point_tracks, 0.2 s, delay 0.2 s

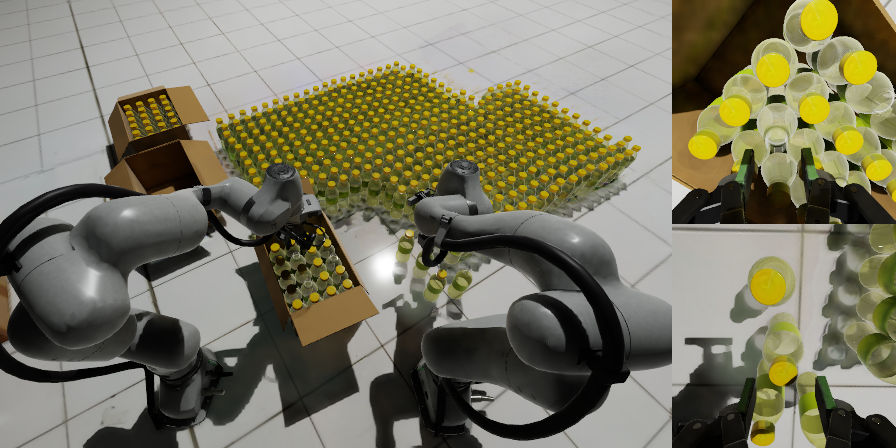R 312 63 1075, 0 60 80, 83 -45 33, 56. L -128 77 1055, 0 59 81, 93 29 -21, 46. Camera 1104, 0 -59 -80
0: (440.9, 221.0, 0.979)
1: (422.8, 248.7, 1.063)
2: (439.9, 237.8, 1.088)
10: (291.8, 225.9, 0.958)
11: (305.4, 251.1, 1.047)
12: (286.6, 244.8, 1.062)

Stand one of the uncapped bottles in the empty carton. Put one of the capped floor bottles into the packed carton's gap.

0: (438.8, 227.4, 0.999)
1: (421.2, 254.1, 1.082)
2: (438.1, 243.3, 1.108)
10: (292.0, 232.1, 0.982)
11: (305.1, 256.3, 1.071)
12: (286.7, 250.2, 1.085)
